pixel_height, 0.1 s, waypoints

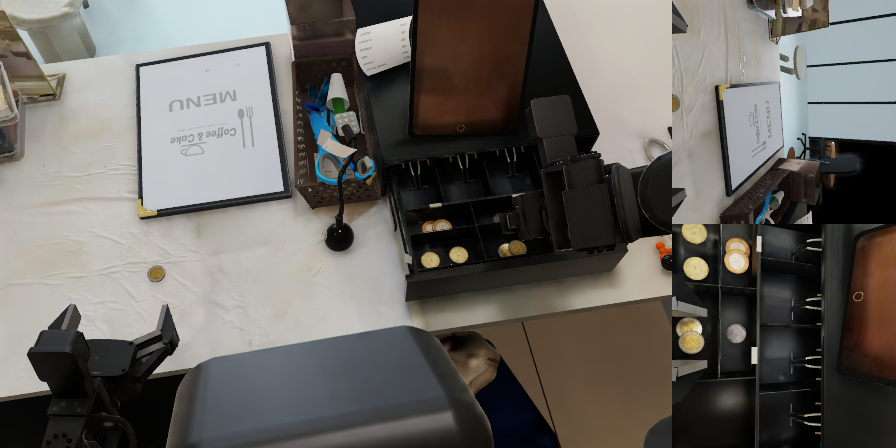R 234 776 431, -6 91 41, 99 -1 15, 36. L -280 755 311, 1 26 96, 100 -1 -1, 107. Camera 891, -2 88 48, 100 2 0

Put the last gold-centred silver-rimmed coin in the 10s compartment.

R473216131509483503501 L110305138500500500500
